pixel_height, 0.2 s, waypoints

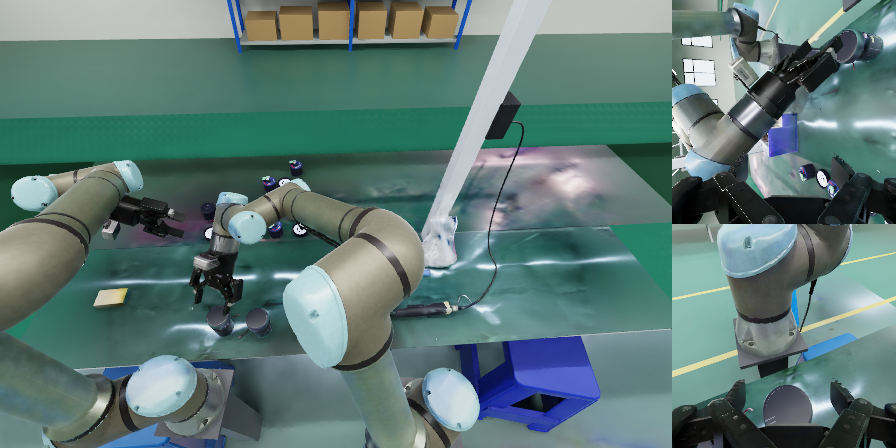R -336 783 337, -24 71 -67, -94 0 34, 87. L -419 650 518, 91 42 -6, -41 91 10, 87. Camera 926, 1 77 63, 100 -1 0

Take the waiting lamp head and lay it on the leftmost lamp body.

done
